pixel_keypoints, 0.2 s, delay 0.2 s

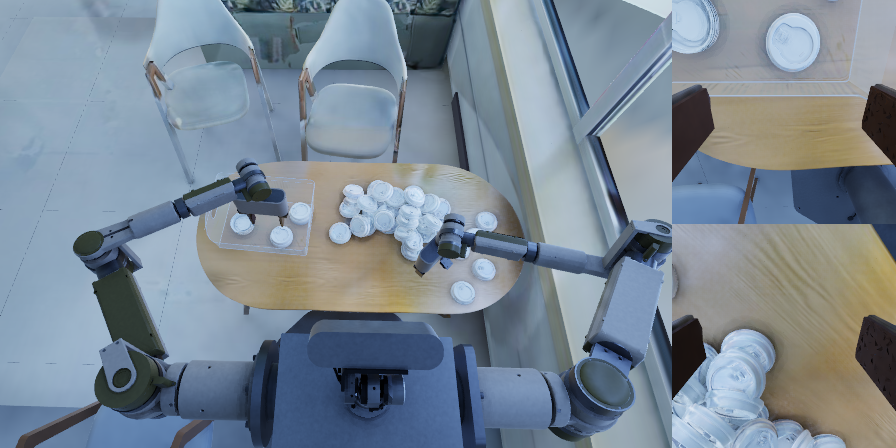R 292 122 1185, 2 43 90, -72 63 -28, 84. L -213 -11 1185, 1 42 91, 99 9 -5, 84. Camera 1268, -1 -43 -90

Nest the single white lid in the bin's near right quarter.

R601537500603542500582574500 L424467495448496496415492495
